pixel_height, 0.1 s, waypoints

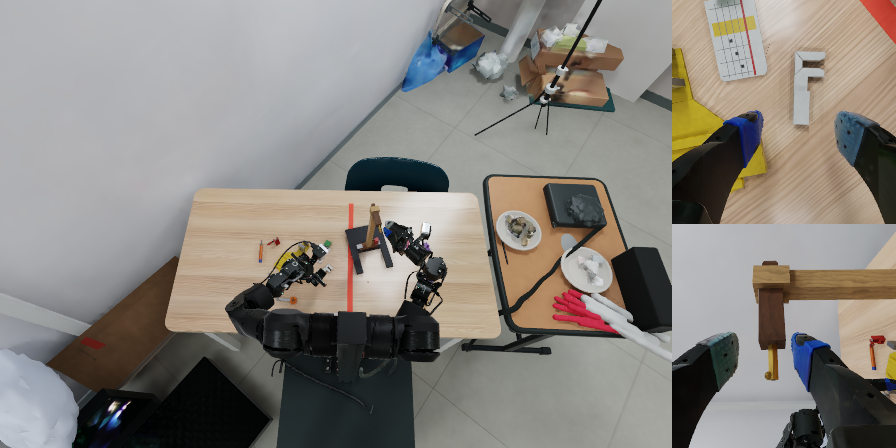R 154 1031 525, -67 1 74, 0 100 -2, 33. L -72 1264 469, 34 87 36, 71 1 -70, 46. Camera 1328, 0 89 46, 100 0 0

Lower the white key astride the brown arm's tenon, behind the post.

R386226298500500500501 L319270050499501500501
